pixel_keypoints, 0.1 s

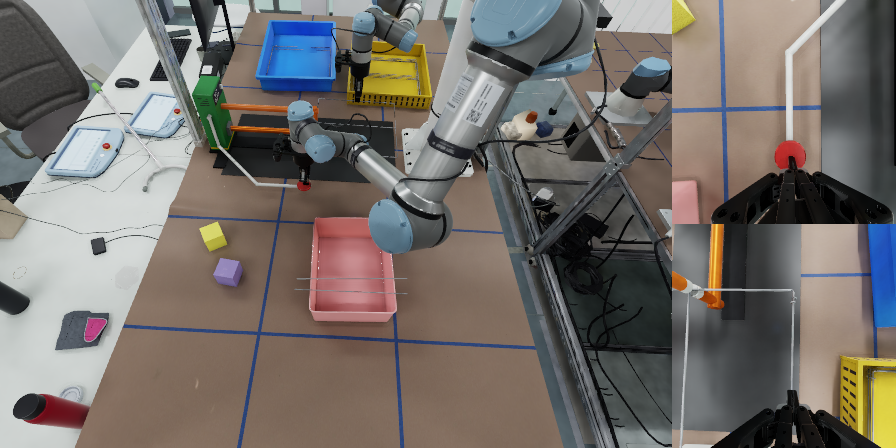R 90 -525 1444, -2 58 81, 6 -81 58, 4. L -110 -153 1260, -2 57 82, 6 -82 57, 0. Camera 1007, 2 -58 -82

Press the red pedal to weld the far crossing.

R524274500521315503521312497 L468403500471437497470440502
